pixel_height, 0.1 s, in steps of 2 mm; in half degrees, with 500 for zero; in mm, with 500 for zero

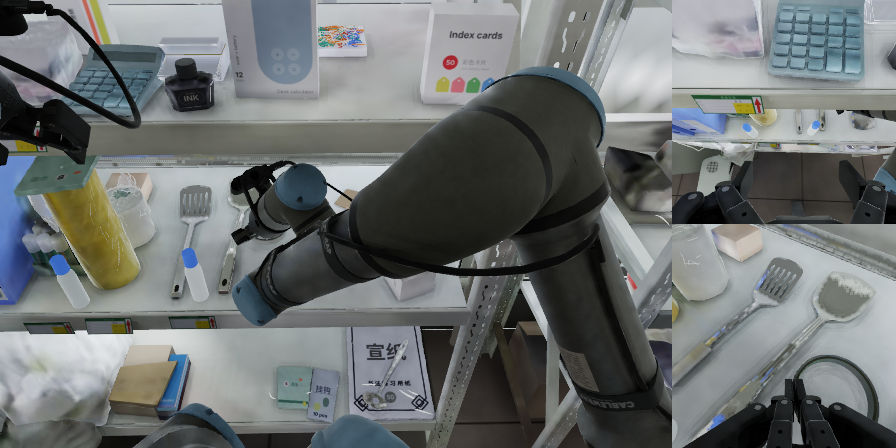R -180 696 733, -42 77 48, 75 0 66, 6. L -351 325 475, -4 87 49, 100 2 5, 87. Camera 1228, 0 67 74, 100 0 0

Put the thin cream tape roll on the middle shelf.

R253236262500500500494 L044158451500500500501
